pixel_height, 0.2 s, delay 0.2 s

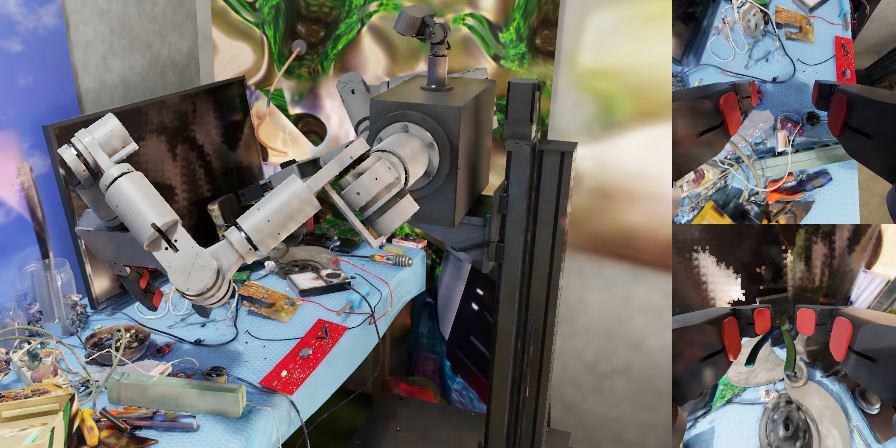R -223 677 2089, -66 47 59, 66 0 75, 9. L -322 715 1481, 24 82 52, 92 -2 -38, 106. Camera 866, 0 34 94, 100 0 0

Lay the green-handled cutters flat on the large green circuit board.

R261193189500506500492 L180304151500500500500
